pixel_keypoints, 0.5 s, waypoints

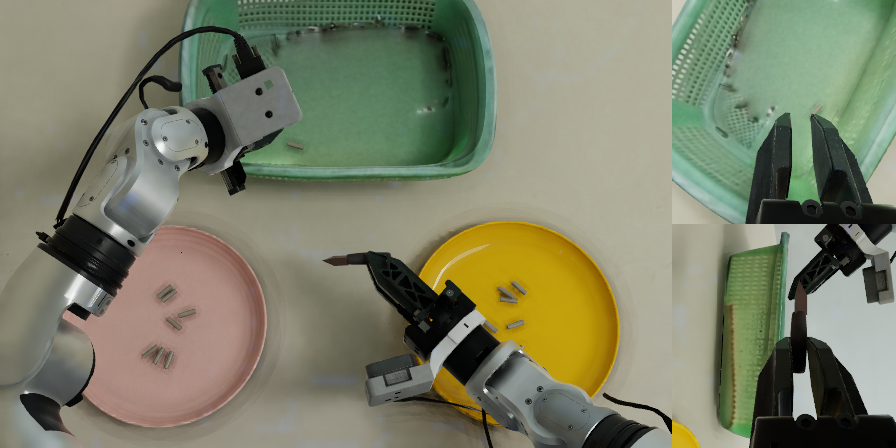R 36 36 855, -70 -66 26, -1 -36 -93, 11. L -60 -99 897, 51 -25 82, 40 92 3, 14. Camera 927, 0 -30 -95

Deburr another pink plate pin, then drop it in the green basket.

R638699500539565494540555506 L261527463368540465355482472
